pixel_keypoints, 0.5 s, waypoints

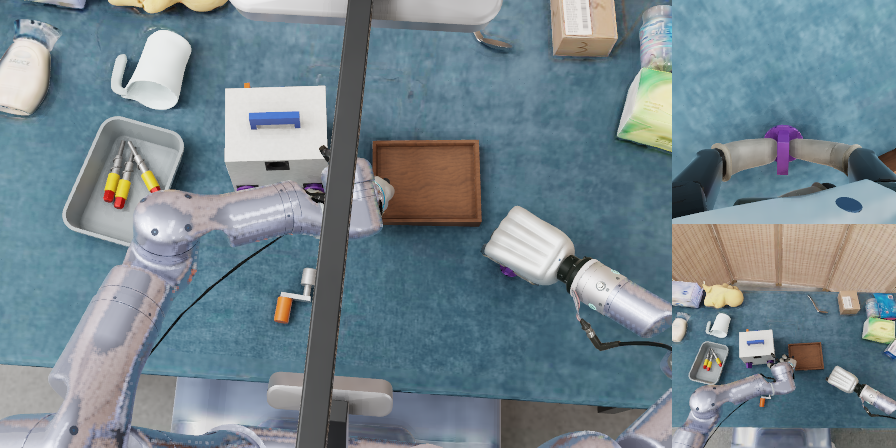R 259 61 1234, 0 30 95, -84 -51 17, 7, tips 4 104 104, -9 115 134, -17 88 82, -34 80 76, -54 84 76. L -31 -40 1236, -81 -17 56, 52 24 82, 25, tips -10 100 120, 7 122 146, 12 80 78, 30 77 73, 48 81 67. Camera 1221, 0 -30 -95

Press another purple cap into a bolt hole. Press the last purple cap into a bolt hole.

R691528499680568500668557499t500500500i500500500 L547475500482459492475454509t500500500i500499500m500500500
